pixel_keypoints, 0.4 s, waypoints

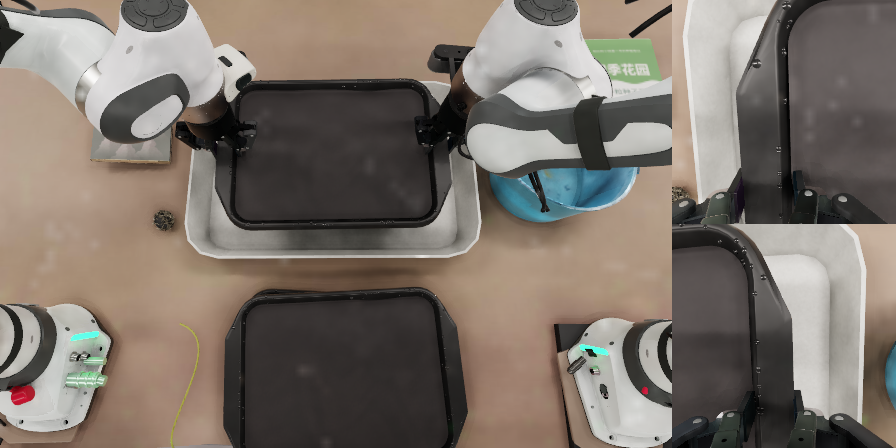R 192 -144 799, -10 27 96, 100 1 10, 36. L -203 -136 799, -1 29 96, 100 -2 1, 40. Camera 860, 0 -28 -96

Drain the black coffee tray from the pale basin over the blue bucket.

R659270438623336447634334444 L396350402418401417406405416
